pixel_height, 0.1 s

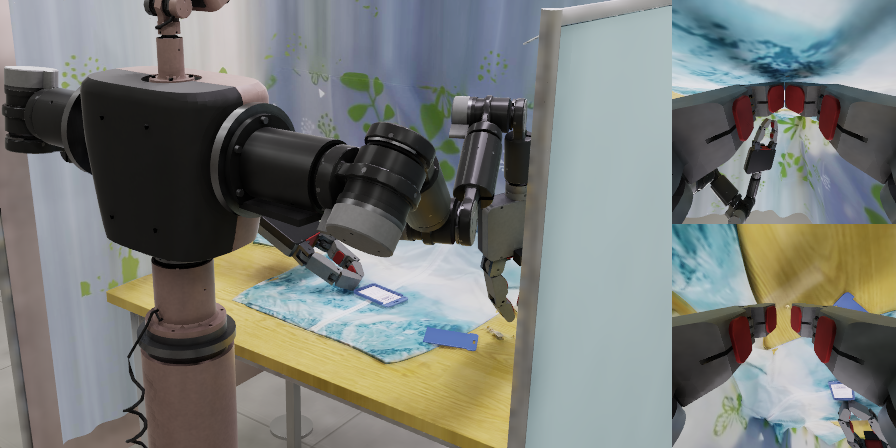R 351 695 1486, 9 98 20, -95 15 -29, 27. L 53 733 1717, 76 50 -41, 47 1 88, 3. Camera 752, 0 33 95, 100 0 0

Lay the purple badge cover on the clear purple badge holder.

R512316053497482504499 L360283019500500500499
